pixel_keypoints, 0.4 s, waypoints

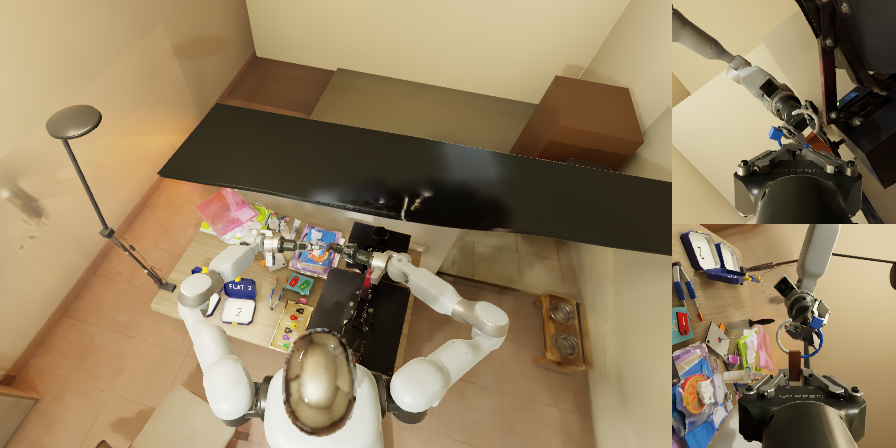R -20 92 1329, -90 -27 35, -6 -71 -70, 17. L -39 95 1288, 99 6 -12, 12 3 99, 0. Camera 1455, 1 -56 -83

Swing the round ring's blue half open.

R522547500495536496495531504 L462529501492533500491533500
